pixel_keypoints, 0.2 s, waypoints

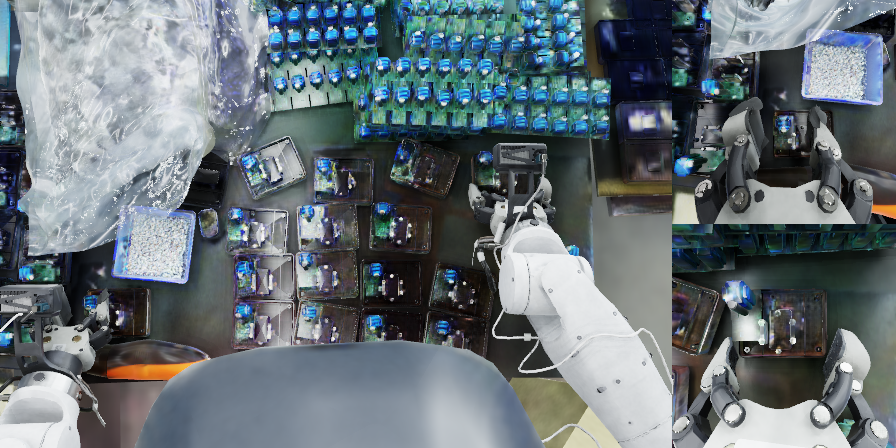R 264 -56 1019, 1 -55 84, 100 1 0, 100. L -359 107 928, -2 -66 75, 100 -3 0, 46. Camera 1010, 0 -18 -98

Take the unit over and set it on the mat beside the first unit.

R688512485643447487695448487 L224711476273605478230606478
